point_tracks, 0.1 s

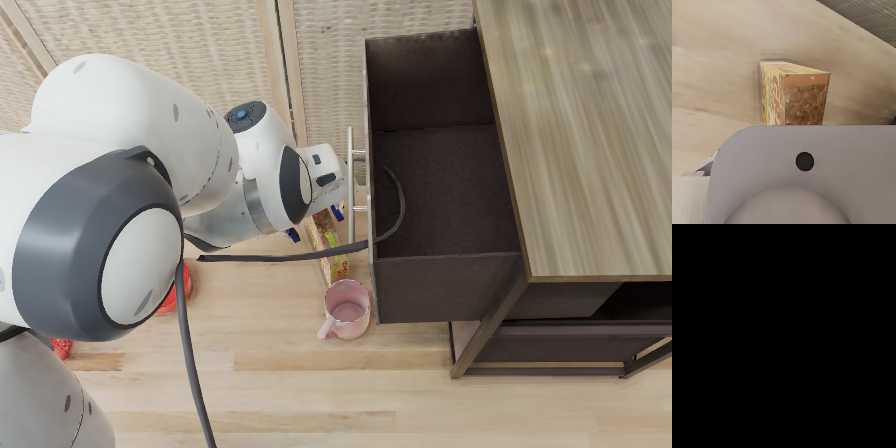R -36 1 911, 31 49 82, 90 -43 -8, 78. Camera 889, -4 -51 -86
0: (291.3, 188.7, 0.813)
1: (292.3, 236.2, 0.915)
2: (340.2, 213.1, 0.907)

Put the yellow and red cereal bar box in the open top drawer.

0: (289.1, 189.5, 0.815)
1: (291.8, 235.6, 0.917)
2: (337.2, 214.8, 0.909)
